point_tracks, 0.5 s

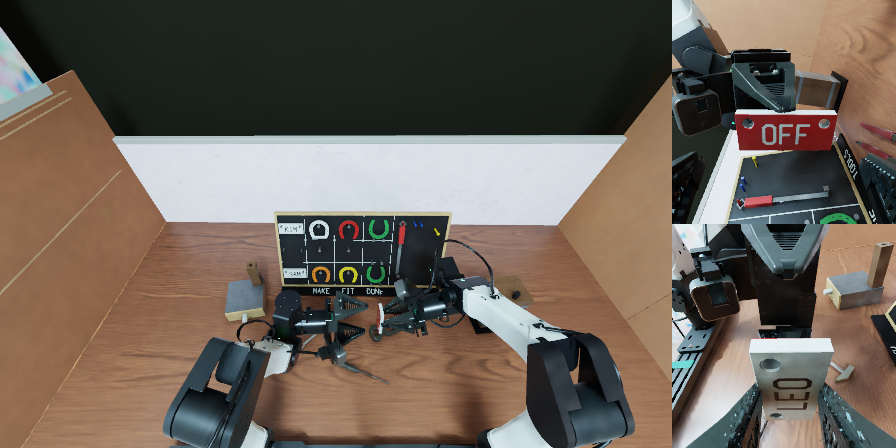R 120 230 679, -95 28 16, -5 -62 78, 34. L 62 233 676, 100 -3 6, -1 79 61, 93. Camera 849, -2 -70 -72
0: (433.8, 306.3, 0.660)
1: (386.9, 327.7, 0.658)
2: (382.7, 308.4, 0.700)
10: (312.3, 322.0, 0.669)
11: (360.1, 332.1, 0.710)
12: (363.1, 305.2, 0.641)

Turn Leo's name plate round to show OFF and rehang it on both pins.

0: (433.8, 306.3, 0.660)
1: (385.5, 321.3, 0.671)
2: (384.0, 314.1, 0.687)
10: (318.3, 320.9, 0.674)
11: (365.8, 331.7, 0.713)
12: (369.0, 304.6, 0.644)
